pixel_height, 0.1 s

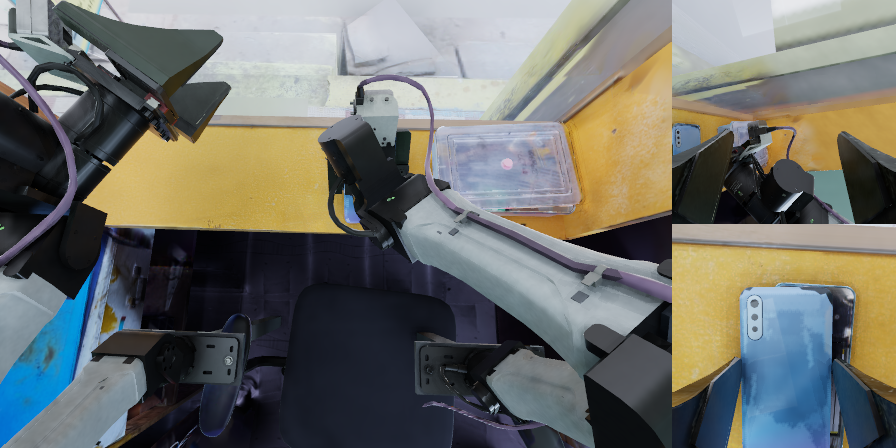R 40 536 223, -2 70 72, 100 0 2, 73. L -139 294 240, 54 5 84, 26 -96 -12, 86. Camera 578, -2 97 22, 100 2 0

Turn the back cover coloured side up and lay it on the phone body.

R371167039500505501459 L211067285500500500501
